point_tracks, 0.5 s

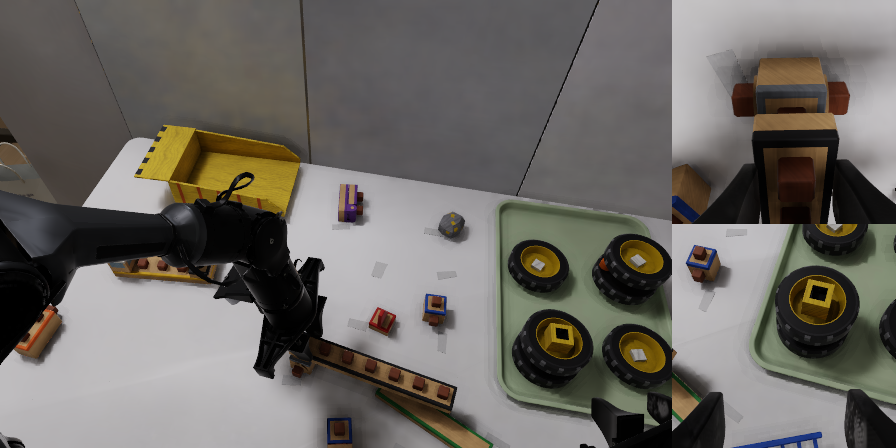R 275 173 473, -7 -12 99, 100 -7 6, 51. L -38 158 672, 25 67 70, 36 -73 58, 31. Camera 693, 0 -62 -78
0: (738.5, 489.8, 0.354)
1: (592.7, 411.7, 0.471)
2: (664.9, 404.6, 0.475)
10: (278.1, 290.1, 0.588)
11: (314.7, 326.0, 0.687)
12: (299.8, 359.1, 0.657)

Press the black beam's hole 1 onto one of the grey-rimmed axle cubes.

0: (738.5, 489.4, 0.354)
1: (592.8, 411.5, 0.471)
2: (665.0, 404.5, 0.475)
10: (277.7, 292.8, 0.592)
11: (309.8, 337.8, 0.681)
12: (304.0, 350.7, 0.670)
